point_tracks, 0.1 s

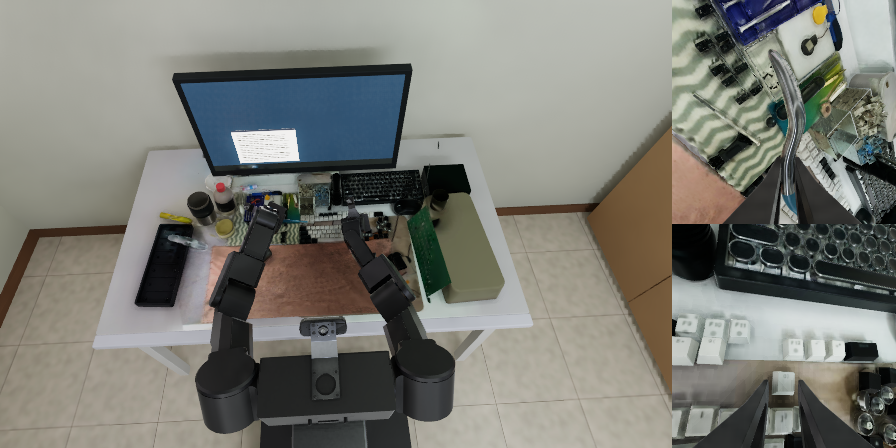R 87 -11 1534, 17 -16 97, 96 -20 -20, 22. L -212 -21 1449, 12 0 99, 41 -91 -5, 10. Camera 1294, -1 -55 -84
0: (354.6, 226.1, 1.417)
1: (353.1, 222.2, 1.538)
2: (363.5, 220.1, 1.530)
10: (269.3, 217.8, 1.330)
11: (280.4, 214.7, 1.448)
12: (277.1, 222.0, 1.450)

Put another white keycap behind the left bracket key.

0: (354.5, 222.1, 1.409)
1: (353.1, 218.4, 1.530)
2: (363.4, 216.3, 1.522)
10: (269.4, 217.9, 1.330)
11: (279.9, 216.0, 1.449)
12: (277.7, 220.9, 1.450)
